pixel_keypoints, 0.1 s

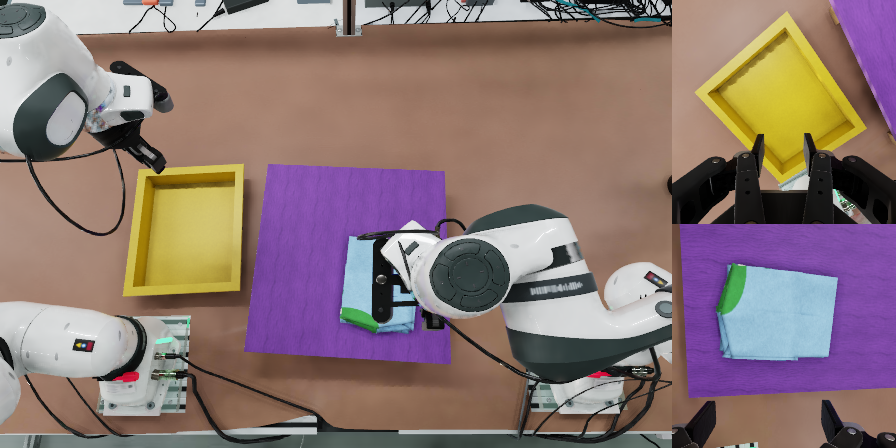R 161 109 725, 7 17 98, 2 -98 17, 89. L -367 -121 795, 2 33 95, 82 54 -21, 40. Camera 1043, -3 -32 -95

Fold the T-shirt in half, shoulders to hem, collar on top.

done
